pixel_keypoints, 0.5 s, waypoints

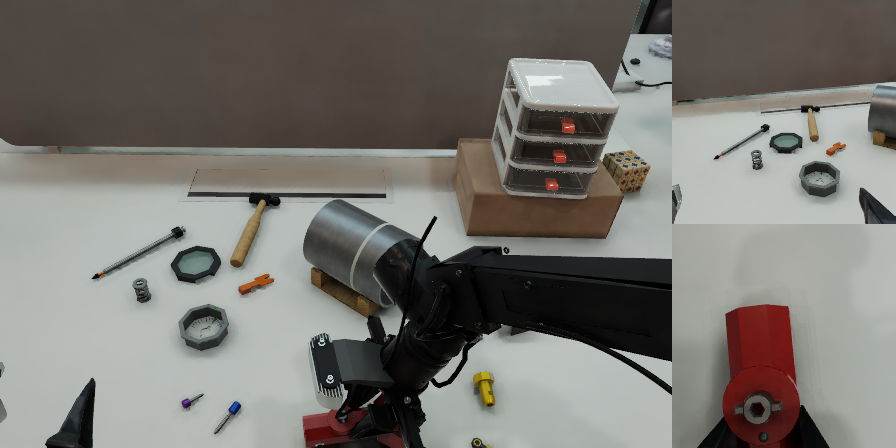R 23 225 632, -50 72 48, -17 -63 76, 32. L -266 147 492, 12 -65 75, 99 10 -7, 88. Camera 606, 0 -77 -63

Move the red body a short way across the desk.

R579702506523806526520783488 L130904500
